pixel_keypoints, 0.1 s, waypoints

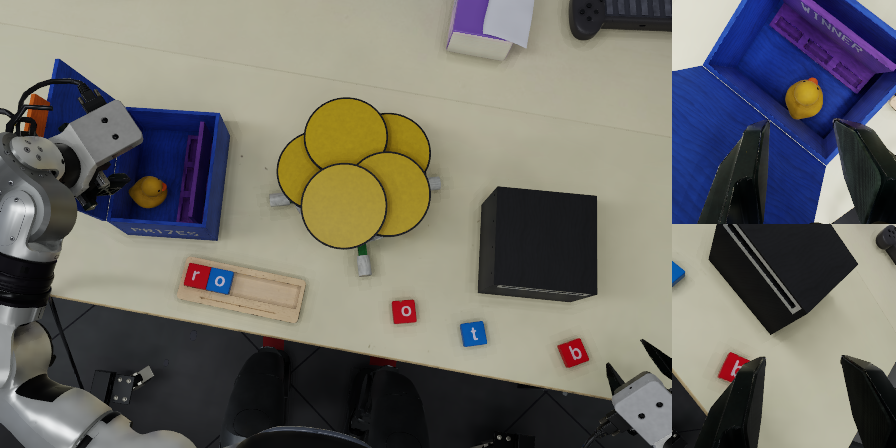R 336 155 678, -16 -60 78, 67 -65 -36, 43. L -266 -69 714, 18 -10 98, 56 83 -2, 36. Camera 846, 0 -24 -97

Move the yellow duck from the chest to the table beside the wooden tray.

R854843500767727501817676499 L250392561305452551285388558
